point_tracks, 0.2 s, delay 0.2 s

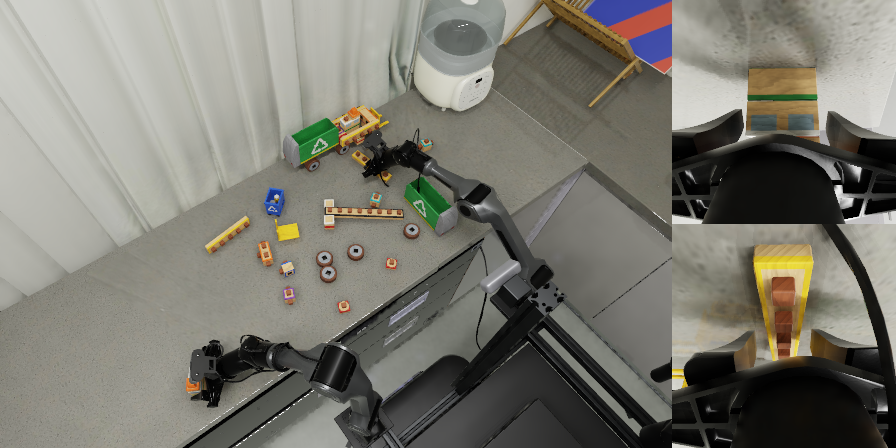R 127 -206 1622, -44 6 90, -70 60 -38, 51. L -357 401 1219, -79 39 47, 10 84 -53, 83. Camera 1302, 0 -52 -85
0: (392.3, 157.1, 1.514)
1: (380.1, 158.0, 1.635)
2: (366.2, 169.5, 1.608)
10: (229.0, 368.9, 1.162)
11: (195.9, 401.1, 1.192)
12: (198.2, 360.2, 1.246)

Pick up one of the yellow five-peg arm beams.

0: (391.8, 157.6, 1.518)
1: (379.7, 158.1, 1.639)
2: (365.7, 169.7, 1.612)
10: (229.1, 369.0, 1.162)
11: (195.9, 401.2, 1.192)
12: (198.3, 360.2, 1.247)
